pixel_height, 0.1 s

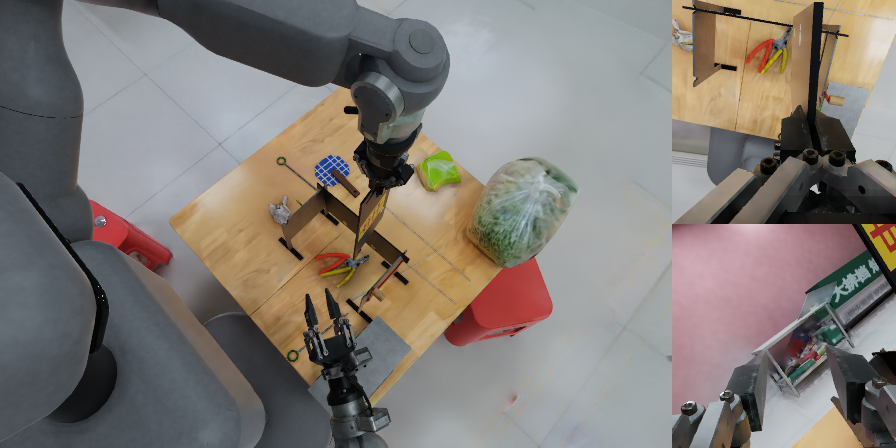R -34 776 167, -28 -18 94, 81 48 33, 42. L 71 638 319, 0 100 0, 82 0 -57, 4. Camera 1111, 0 93 38, 100 0 0

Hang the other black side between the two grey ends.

R318292351512491486499 L377193473500500500496
